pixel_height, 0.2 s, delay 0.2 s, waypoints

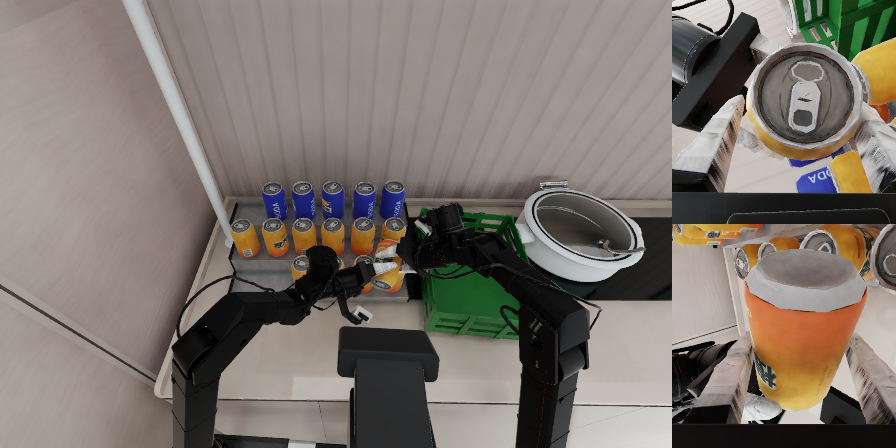R 124 617 424, -71 64 28, 65 76 -7, 66. L 112 619 398, 92 19 34, -28 93 25, 77. Camera 843, 0 75 67, 100 1 0

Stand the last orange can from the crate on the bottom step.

R388262227500500500459 L384272220499500500448
